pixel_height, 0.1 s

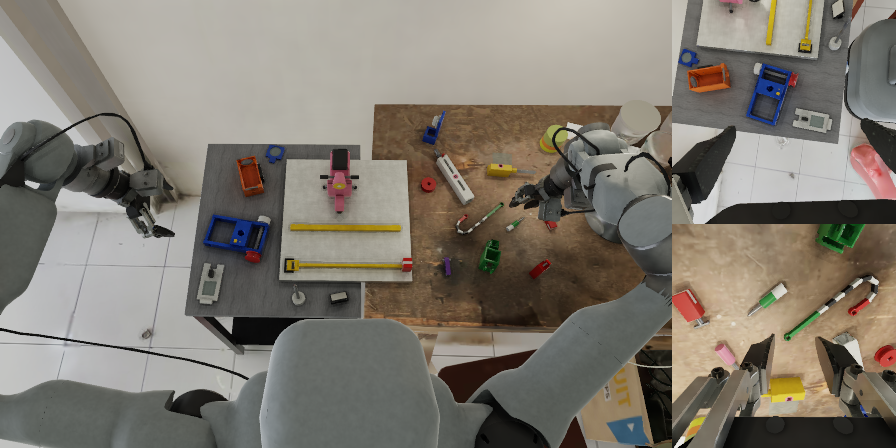R 443 1136 549, -20 97 14, -98 -20 -1, 39. L -344 930 437, 39 92 7, 17 0 -99, 100. Camera 1229, -1 91 40, 100 1 0

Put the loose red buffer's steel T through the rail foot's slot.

R533205086495489491501 L174213299
